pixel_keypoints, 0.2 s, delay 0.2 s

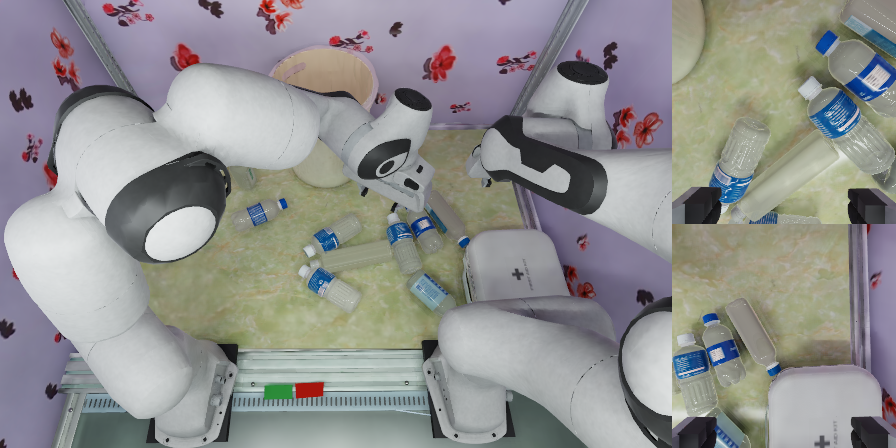R 365 -90 798, 2 47 88, 100 0 -2, 75. L 102 -58 879, -11 56 82, 86 47 -20, 69. Camera 938, -2 -48 -87

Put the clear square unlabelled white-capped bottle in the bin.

R695382500646437500695437500 L565460536561528522541483545
